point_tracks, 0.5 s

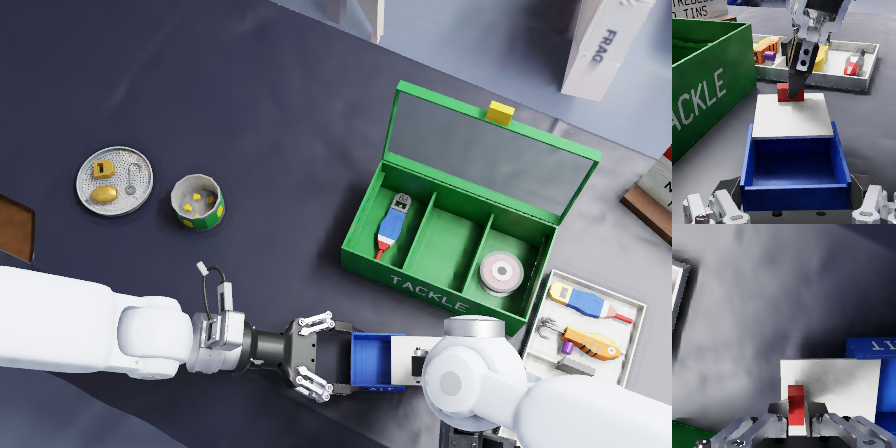R 139 186 977, 1 13 99, -100 -2 1, 12. L 40 192 1005, 90 18 39, -2 92 -38, 74. Camera 1026, 0 -38 -92
0: (451.8, 366.9, 0.858)
1: (450.2, 361.3, 0.977)
2: (426.7, 360.8, 0.977)
10: (284.2, 351.6, 0.959)
11: (364.1, 395.5, 0.987)
12: (364.6, 328.4, 1.023)

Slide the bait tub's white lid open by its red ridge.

0: (459.5, 368.1, 0.858)
1: (453.0, 362.4, 0.977)
2: (438.2, 362.1, 0.977)
10: (283.8, 352.3, 0.959)
11: (363.7, 392.3, 0.989)
12: (364.2, 332.9, 1.021)
